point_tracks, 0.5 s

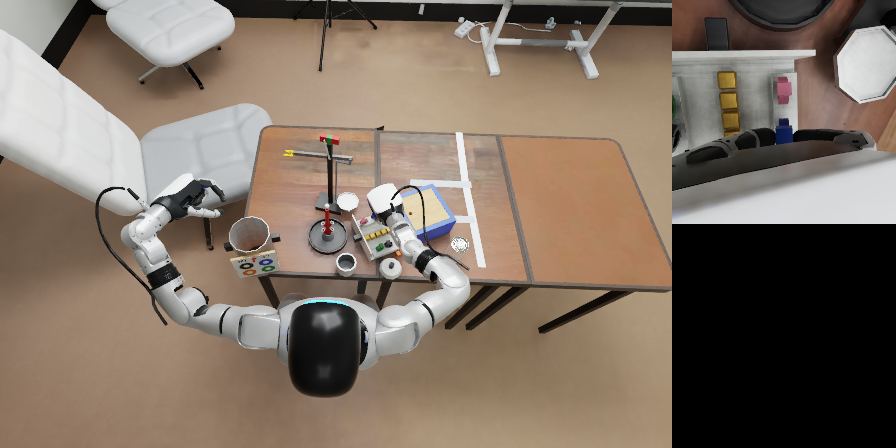R 125 -29 1168, -17 35 92, -34 -90 28, 14, tips -19 122 166, -20 146 170, -20 111 95, -39 113 88, -57 125 83. L -293 -47 946, 77 30 56, 1 -89 45, 24, tips 5 117 169, 5 153 171, 13 112 98, 34 115 95, 53 125 92. Camera 1067, 0 -49 -87
0: (387.0, 199.1, 1.057)
1: (377.7, 219.6, 1.163)
2: (373.7, 210.1, 1.172)
3: (-0.019, 0.122, 0.166)
4: (-0.020, 0.146, 0.170)
5: (-0.020, 0.111, 0.095)
6: (-0.039, 0.113, 0.088)
7: (-0.057, 0.125, 0.083)
10: (173.5, 189.0, 0.878)
11: (222.6, 198.1, 0.956)
12: (219.9, 213.0, 0.936)
13: (0.005, 0.117, 0.169)
14: (0.005, 0.153, 0.171)
15: (0.013, 0.112, 0.098)
16: (0.034, 0.115, 0.095)
17: (0.053, 0.125, 0.092)

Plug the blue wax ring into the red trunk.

0: (387.7, 197.8, 1.054)
1: (377.7, 217.4, 1.160)
2: (374.3, 209.0, 1.168)
10: (173.5, 189.0, 0.878)
11: (222.7, 197.0, 0.957)
12: (219.7, 214.1, 0.934)
